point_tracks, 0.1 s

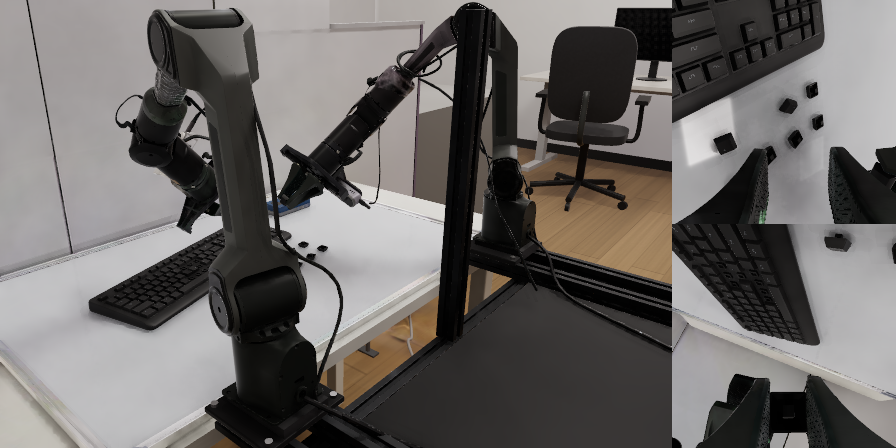R -89 -47 1050, -67 72 -16, 71 57 -42, 15. L -189 -33 998, 34 40 85, 46 -86 22, 26. Camera 480, 0 -93 -36
0: (331.7, 154.0, 1.069)
1: (282.3, 193.9, 1.057)
2: (295.0, 204.2, 1.042)
10: (191.7, 173.6, 0.896)
11: (236.0, 194.6, 1.003)
12: (223.0, 216.8, 0.993)

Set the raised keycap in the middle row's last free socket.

0: (322.8, 151.1, 1.088)
1: (274.7, 187.7, 1.052)
2: (286.0, 194.7, 1.037)
10: (197.5, 171.6, 0.887)
11: (246.3, 181.4, 0.993)
12: (234.8, 205.4, 0.991)
